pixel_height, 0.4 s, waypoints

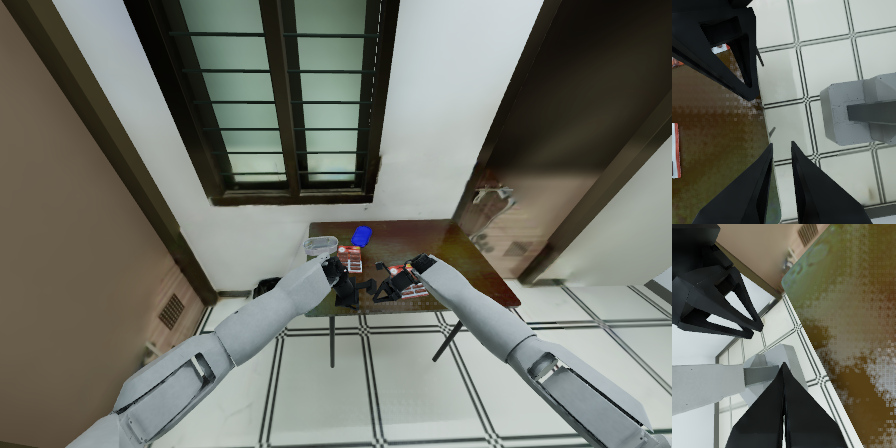R 151 698 448, -75 62 -23, 27 62 74, 0. L 75 688 419, 44 90 -5, -13 1 -99, 22. Base. Camera 804, 0 61 79, 100 -1 0

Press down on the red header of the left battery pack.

R376299107500500500500 L356305117500500500501 B520496503
